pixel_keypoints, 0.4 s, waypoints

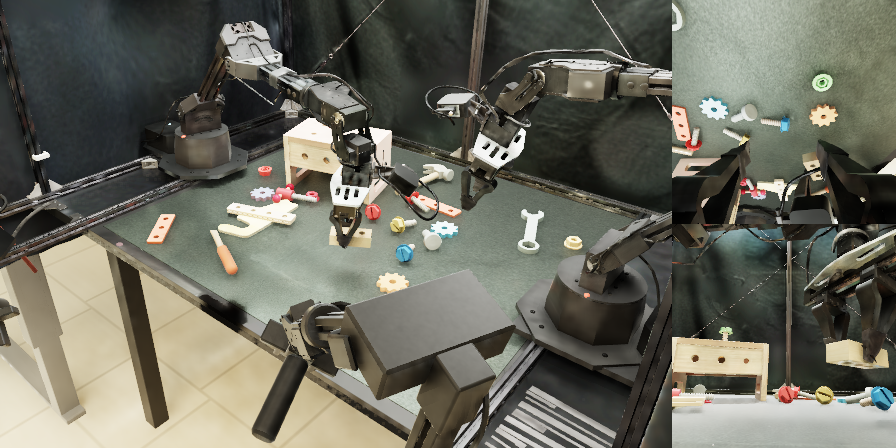R 221 -46 958, -30 71 64, -49 46 -74, 57. L 16 21 1042, 0 86 50, 11 -50 86, 29. Camera 604, -1 -87 -50

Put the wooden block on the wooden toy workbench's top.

R672369500643442502627474498 L509414493511501486508517497
